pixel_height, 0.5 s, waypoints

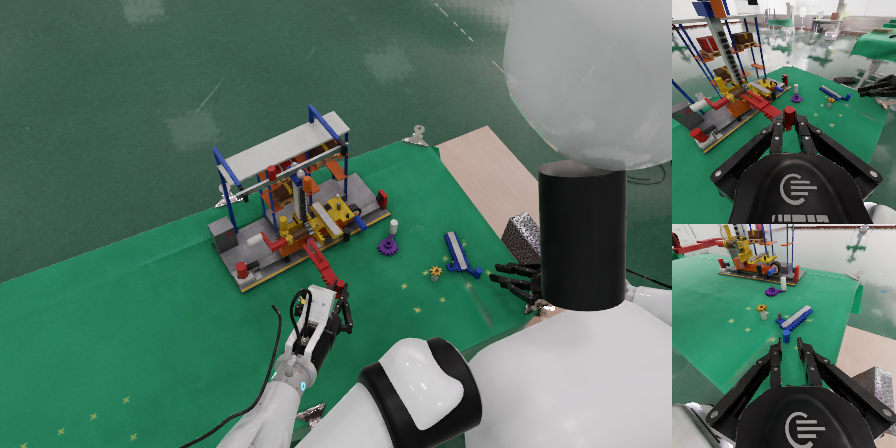R 361 1150 668, -74 45 49, 56 2 83, 27. L 4 1043 571, 32 37 87, 94 0 -34, 16. Camera 1196, 0 82 57, 100 0 0

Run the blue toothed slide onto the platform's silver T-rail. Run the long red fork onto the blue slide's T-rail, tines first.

R493275041503508503501 L340288153500500500484
